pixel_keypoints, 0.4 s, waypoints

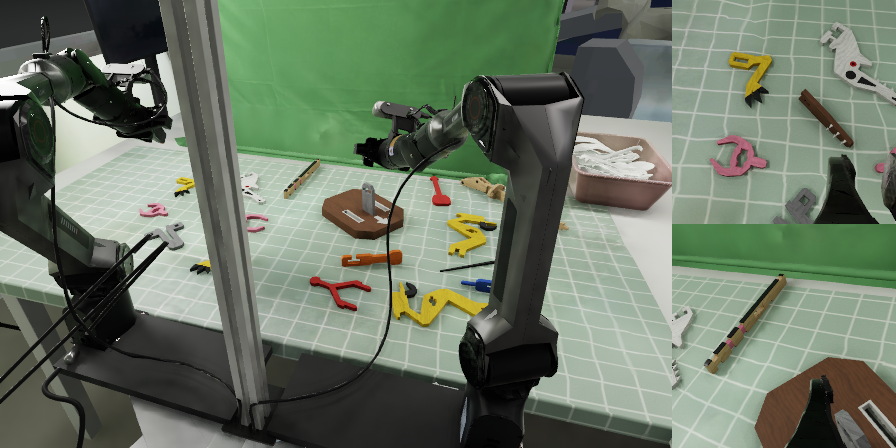R 88 -142 901, -25 -8 96, 96 9 26, 51. L -356 -175 842, 15 17 97, 98 10 -17, 22. Camera 531, 0 -84 -54

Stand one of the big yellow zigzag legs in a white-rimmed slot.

R589401525561421538594439510 L280327500330368499309365500
